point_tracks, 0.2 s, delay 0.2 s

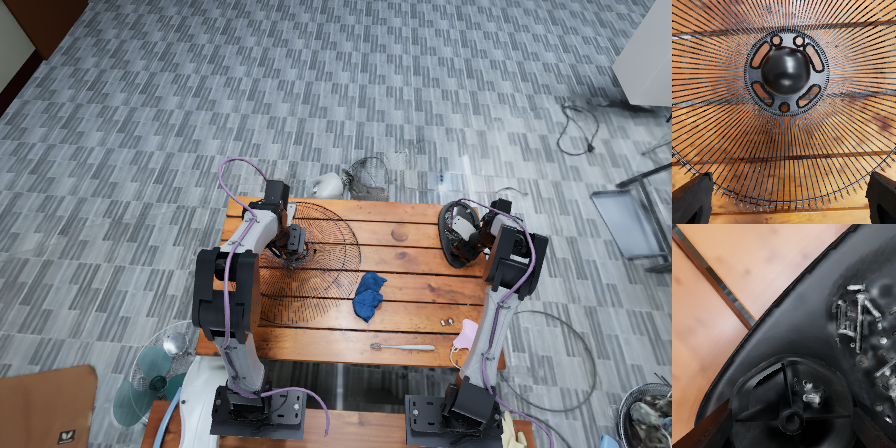R 392 78 1222, -29 27 92, 67 -63 40, 52. L -140 53 1038, 3 29 96, 99 9 -6, 74. Camera 1112, -1 -52 -85
0: (482.8, 239.4, 1.112)
1: (452.6, 255.8, 1.208)
2: (464.9, 241.1, 1.236)
10: (276.3, 231.7, 0.923)
11: (301.5, 245.4, 1.035)
12: (267.4, 242.2, 1.041)

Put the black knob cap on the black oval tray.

0: (482.9, 239.4, 1.112)
1: (455.6, 252.3, 1.215)
2: (462.1, 244.4, 1.230)
10: (275.8, 231.3, 0.916)
11: (301.3, 244.8, 1.028)
12: (266.7, 241.6, 1.034)
